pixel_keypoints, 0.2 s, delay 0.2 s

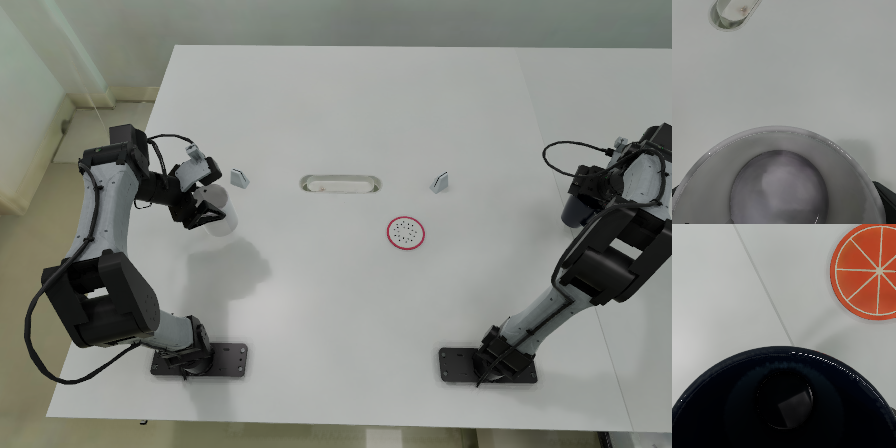R 590 -64 908, 17 14 97, 89 39 -21, 86. L -262 -49 837, 57 14 81, 47 75 -46, 80. Camera 899, 0 -50 -87

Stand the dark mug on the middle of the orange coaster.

R804434498758437499801470491 L325448500384490502371443498
